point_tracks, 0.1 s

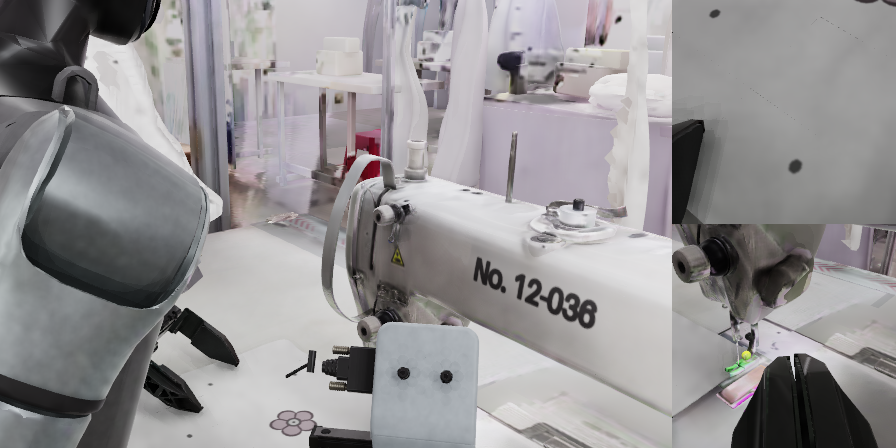R 61 117 432, 19 -23 95, 98 6 -18, 0. L -119 148 654, 80 61 -4, -26 28 -93, 82. Camera 345, 0 -96 -29
0: (417.9, 537.8, 0.317)
1: (417.1, 408.4, 0.434)
2: (449.1, 412.1, 0.430)
10: (112.5, 302.9, 0.658)
11: (186.7, 407.8, 0.607)
12: (232.2, 355.4, 0.701)

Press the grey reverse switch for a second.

0: (418.2, 538.0, 0.317)
1: (417.4, 408.4, 0.434)
2: (449.4, 412.1, 0.430)
10: (108.8, 310.2, 0.655)
11: (175.9, 420.3, 0.599)
12: (225.9, 370.4, 0.694)
